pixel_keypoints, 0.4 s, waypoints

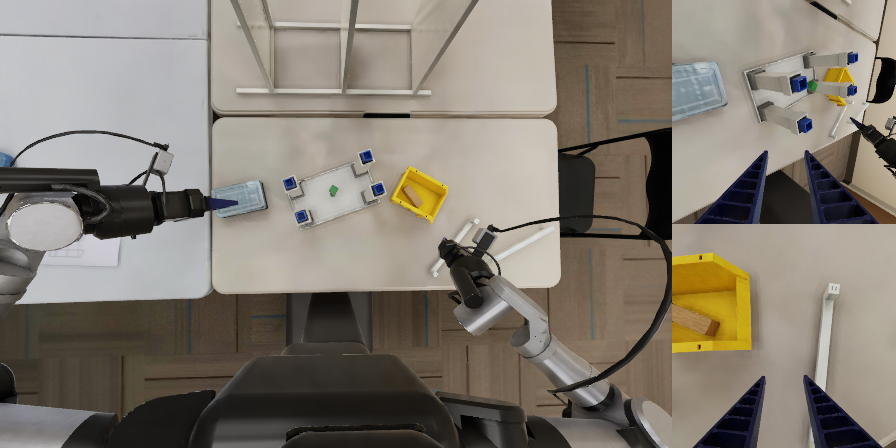R 352 56 767, 17 -44 88, 86 50 9, 39. L -243 -47 572, 62 -18 76, 76 -9 -64, 38. Camera 849, 4 -2 -100

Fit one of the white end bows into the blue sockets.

R637562519618527527635547522 L336480500402467496387472504
